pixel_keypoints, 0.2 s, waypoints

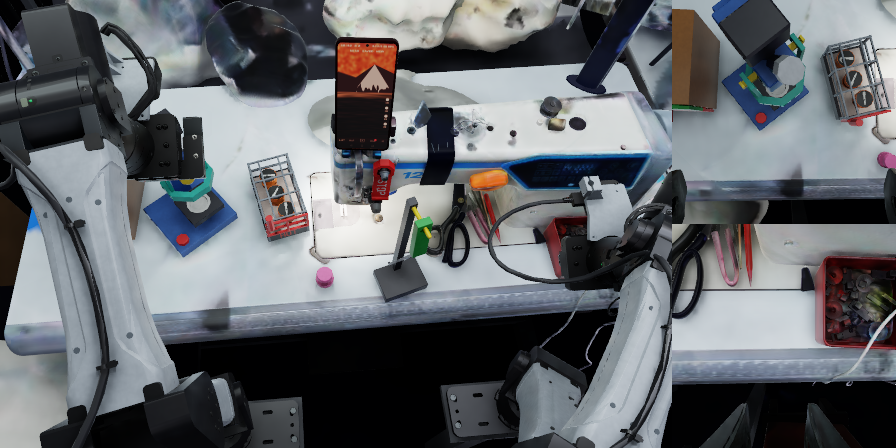R 329 48 718, -1 3 100, 100 -8 1, 28. L -218 -78 624, -3 1 100, 100 -7 3, 98. Camera 826, 0 -47 -88

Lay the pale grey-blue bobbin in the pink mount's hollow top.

R829537549759538542796530541 L280379500
